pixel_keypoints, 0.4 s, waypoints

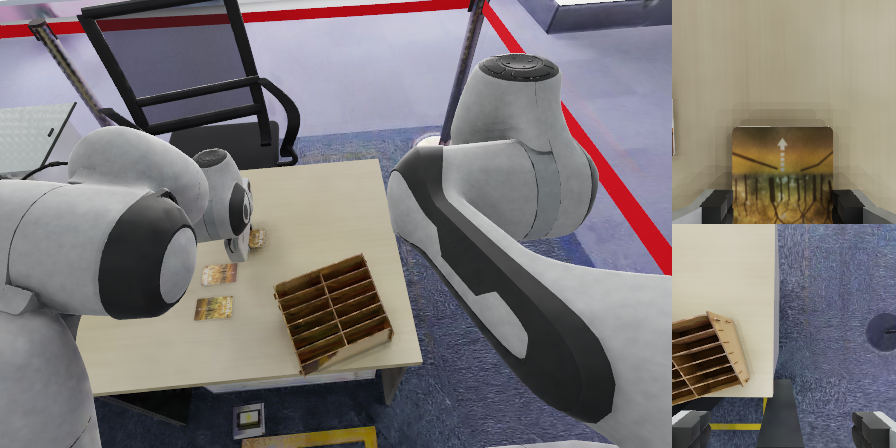R 184 17 560, 5 58 81, 99 -10 1, 78. L -231 34 925, 6 58 81, -6 -81 58, 53. Camera 777, -4 -59 -81

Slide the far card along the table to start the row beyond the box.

L399478499413506497412537501
